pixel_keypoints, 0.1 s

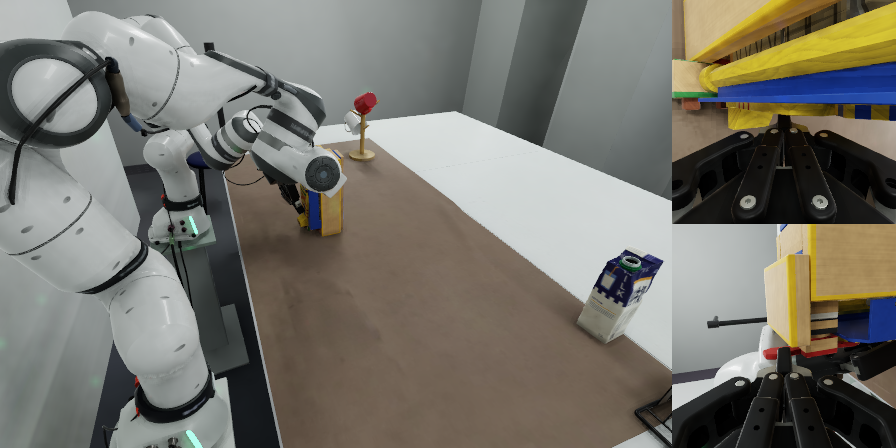R -92 -187 1003, -19 -28 94, 5 96 29, 0. L -112 -45 1129, 54 84 0, 25 -16 -95, 0. Camera 647, 0 -85 -53

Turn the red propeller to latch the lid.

R473408488468397490469407490 L440427497460475501460476493
